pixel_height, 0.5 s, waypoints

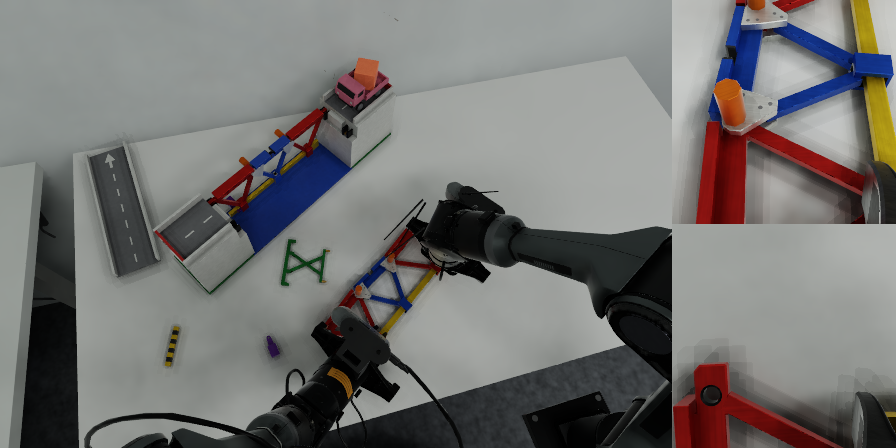R 188 723 283, 20 95 23, 76 0 -65, 17. L 63 714 144, 51 61 60, 77 -1 -64, 10. Camera 740, 0 90 43, 100 0 0

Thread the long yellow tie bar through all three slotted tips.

R444257016499500500486 L376337024499499501499
